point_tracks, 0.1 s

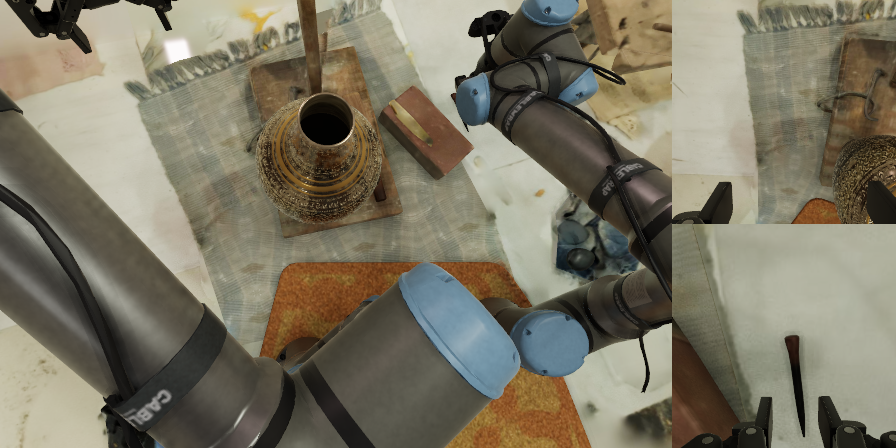R 312 -299 937, -9 14 99, 97 -22 13, 33. L -241 -219 466, -9 15 99, 93 -35 14, 88. Camera 932, 10 -14 -99
0: (494.7, 68.6, 0.819)
1: (459.2, 97.6, 0.934)
2: (480.4, 93.4, 0.941)
10: (69.0, -49.8, 0.347)
11: (173.3, 22.0, 0.473)
12: (80.3, 48.2, 0.458)

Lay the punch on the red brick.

0: (490.6, 75.5, 0.850)
1: (457.3, 104.0, 0.965)
2: (476.7, 97.4, 0.972)
10: (69.2, -49.8, 0.348)
11: (173.4, 22.0, 0.473)
12: (80.4, 48.1, 0.458)
